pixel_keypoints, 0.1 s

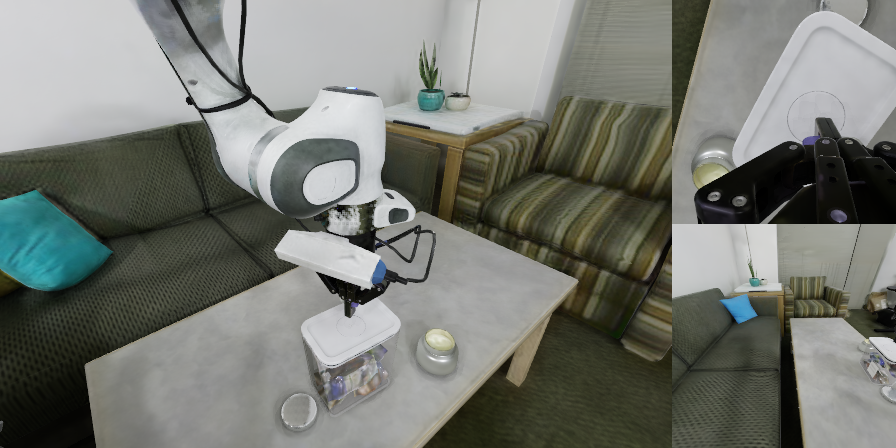R 24 143 562, 2 87 49, -86 -23 44, 0. Camera 606, -2 -87 -49

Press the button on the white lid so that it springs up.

R515544514520633512510627512
